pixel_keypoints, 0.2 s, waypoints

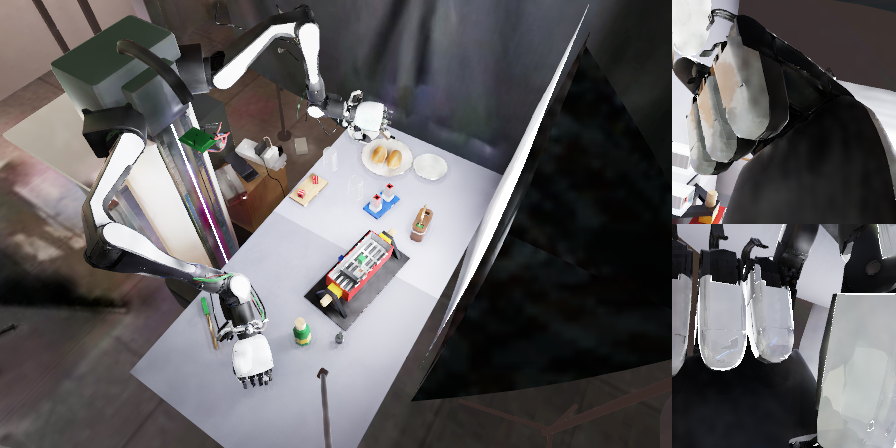R -199 376 1133, 34 46 82, -23 -80 55, 17, tips 34 91 71, 35 48 75, 22 74 4, 40 70 -7, 51 71 -24. L 148 -298 1483, 26 79 55, 89 3 -46, 56, tips 33 -109 85, 35 -27 88, 20 -70 21, 33 -71 6, 48 -69 -7. Camera 1161, 0 -56 -83

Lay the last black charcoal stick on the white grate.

R399693478423712484423701476t500500500 L535325499553372497531374501t500501500i500499500
